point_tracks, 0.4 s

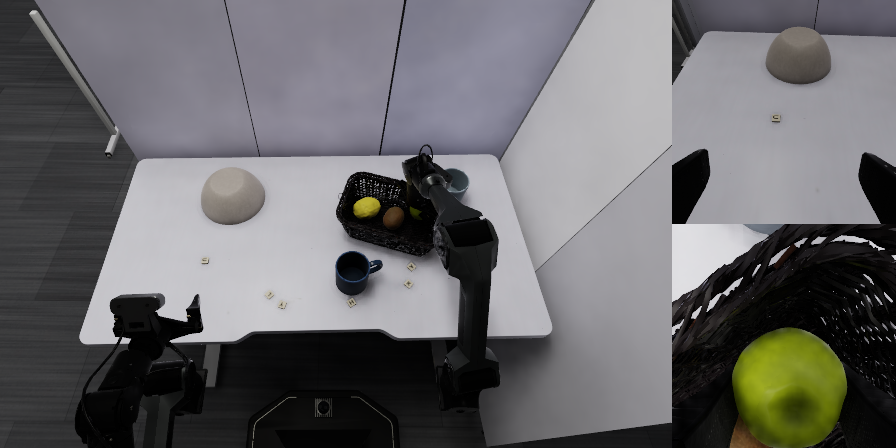R 235 -37 1066, 22 43 88, 60 65 -47, 55. L -333 157 754, -7 -44 89, 100 -3 6, 100. Camera 946, 0 -53 -85
0: (418.0, 189.5, 0.961)
1: (410.1, 202.8, 1.084)
2: (428.9, 219.6, 1.048)
10: (146.2, 347.1, 0.646)
11: (199.8, 301.6, 0.757)
12: (138.4, 304.1, 0.750)

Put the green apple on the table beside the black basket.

0: (428.9, 180.8, 0.882)
1: (419.4, 192.7, 1.004)
2: (436.1, 209.7, 0.979)
10: (146.2, 347.0, 0.646)
11: (199.9, 301.5, 0.757)
12: (138.4, 304.0, 0.750)
